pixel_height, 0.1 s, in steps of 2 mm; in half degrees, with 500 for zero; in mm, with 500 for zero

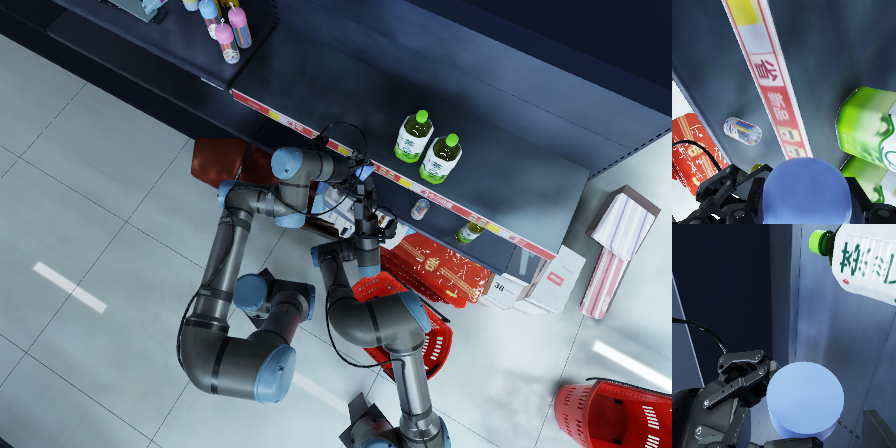R 88 1035 440, -6 -65 76, 38 69 62, 74. L 84 1015 467, 67 69 28, 54 -71 45, 54. Camera 1993, 0 96 28, 100 0 0

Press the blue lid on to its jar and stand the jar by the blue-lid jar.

R372200463489503492499 L366172485504502503459
